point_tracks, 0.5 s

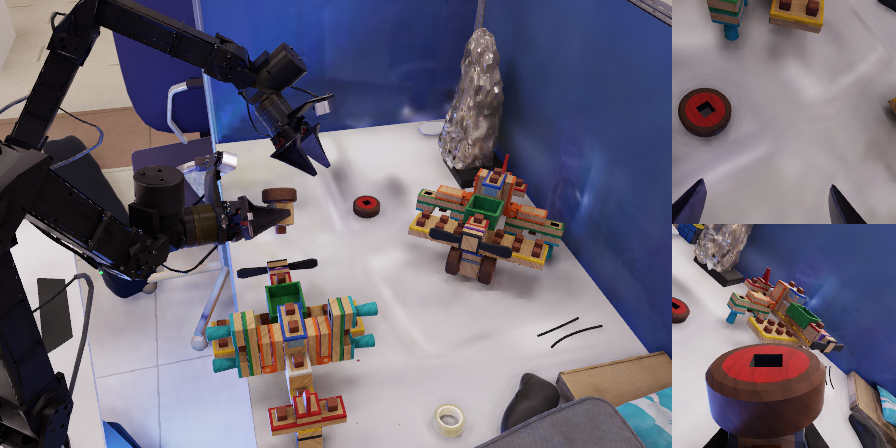R -86 -14 931, 89 -15 43, 43 -6 -90, 31. L -33 -104 1129, 62 78 7, -28 30 -91, 70. Camera 740, 0 -78 -63
0: (198.7, 227.2, 0.879)
1: (272.4, 215.8, 0.954)
2: (284.4, 213.3, 0.908)
10: (275.3, 113.5, 1.121)
11: (309.4, 171.9, 1.088)
12: (324.8, 161.1, 1.170)

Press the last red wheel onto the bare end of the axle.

0: (198.7, 227.2, 0.879)
1: (276.0, 215.1, 0.940)
2: (280.6, 214.1, 0.922)
10: (290.9, 132.4, 1.182)
11: (324.3, 187.5, 1.147)
12: (347.1, 167.8, 1.215)
